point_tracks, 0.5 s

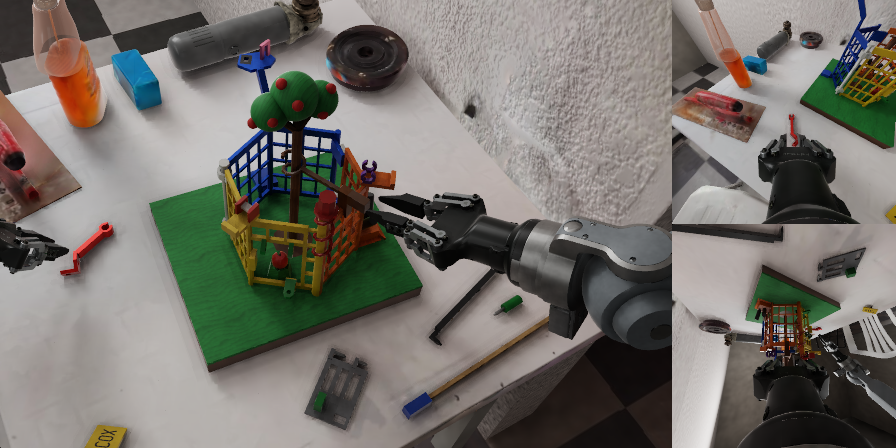R 52 -18 794, -77 -26 59, -60 62 -51, 23. L -372 29 914, 30 6 95, 85 43 -30, 25. Camera 845, 8 -58 -81
0: (473.0, 236.2, 0.723)
1: (391.5, 196.9, 0.805)
2: (370.3, 219.8, 0.783)
10: (-15.2, 242.1, 0.800)
11: (68.3, 253.2, 0.908)
12: (43.3, 238.1, 0.921)

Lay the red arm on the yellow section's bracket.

0: (473.1, 236.5, 0.723)
1: (391.8, 196.9, 0.805)
2: (370.1, 220.2, 0.783)
10: (8.3, 243.7, 0.833)
11: (87.0, 254.8, 0.940)
12: (62.3, 240.3, 0.954)
